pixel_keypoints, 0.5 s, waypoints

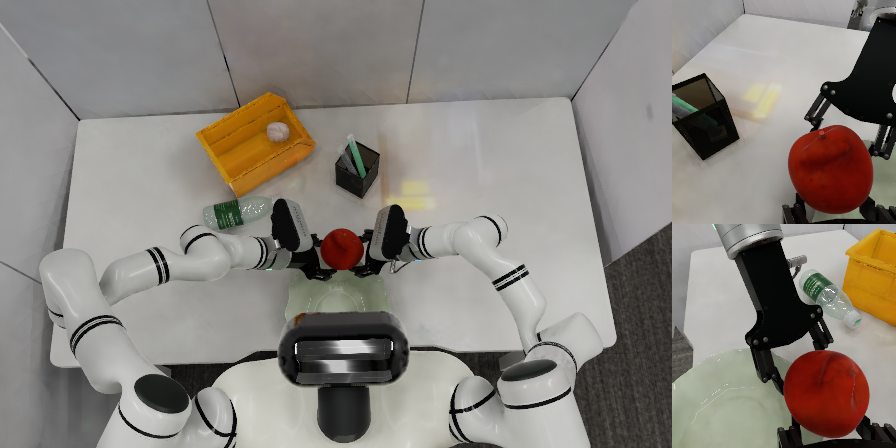R 48 62 1268, -59 14 80, 22 -92 32, 59. L -24 69 1268, 59 8 80, 33 88 -33, 58. Camera 1313, -1 -34 -94

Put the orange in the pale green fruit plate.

R561586485517617486525566485 L446595484491624484479566486
